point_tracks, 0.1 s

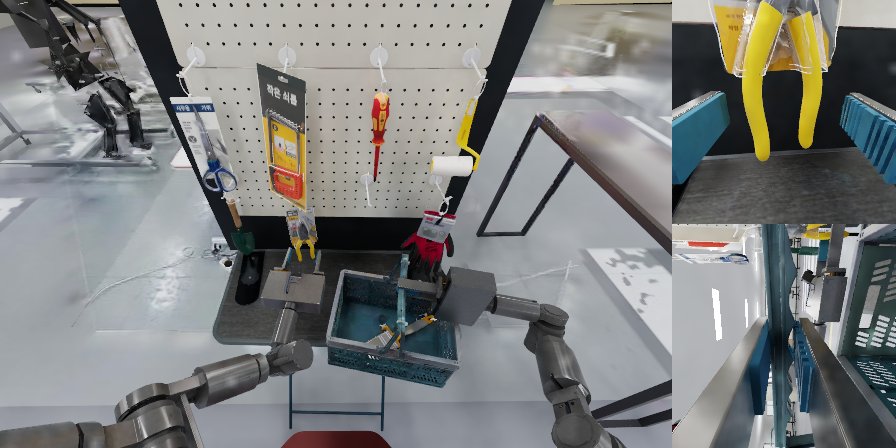R 147 137 635, -98 -15 15, 0 70 71, 13. L -90 87 821, 12 -67 73, 99 8 -8, 74. Base. Camera 850, 0 -71 -71
0: (460.6, 297.5, 0.617)
1: (404.6, 282.7, 0.623)
2: (402.1, 291.0, 0.647)
10: (294.8, 290.6, 0.733)
11: (320.7, 256.4, 0.817)
12: (287.9, 253.3, 0.825)
base: (0.000, 0.000, 0.000)

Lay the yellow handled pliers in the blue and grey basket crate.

0: (461.1, 297.1, 0.614)
1: (404.4, 283.9, 0.625)
2: (402.8, 289.0, 0.639)
10: (294.8, 289.0, 0.736)
11: (320.5, 254.9, 0.819)
12: (287.8, 251.9, 0.827)
